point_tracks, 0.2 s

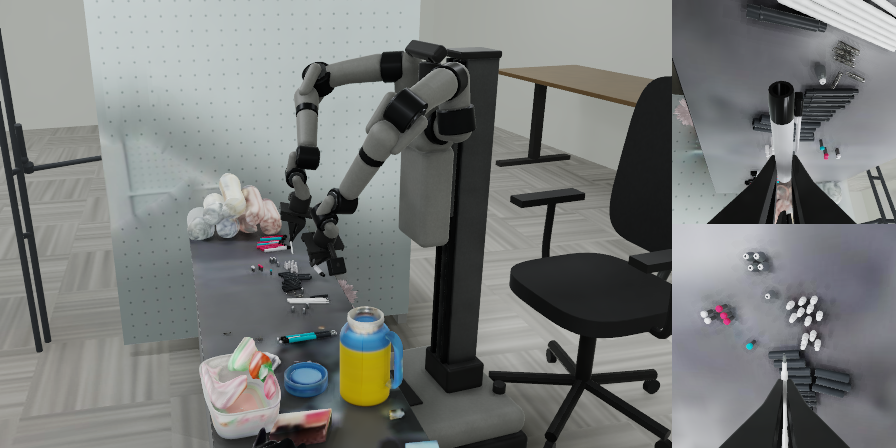R -127 39 1992, -24 89 39, 96 17 21, 2. L -59 103 1877, -30 66 69, -87 10 -48, 9. Camera 826, 0 -94 -34
0: (300.8, 199.7, 1.945)
1: (287.8, 237.2, 1.989)
2: (295.3, 238.5, 1.994)
10: (326.9, 232.9, 1.795)
11: (309.2, 262.9, 1.870)
12: (318.7, 261.5, 1.884)

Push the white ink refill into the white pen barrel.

0: (302.8, 199.6, 1.936)
1: (289.3, 237.4, 1.978)
2: (296.2, 238.4, 1.984)
10: (326.9, 233.0, 1.795)
11: (310.3, 262.8, 1.871)
12: (317.8, 261.7, 1.882)
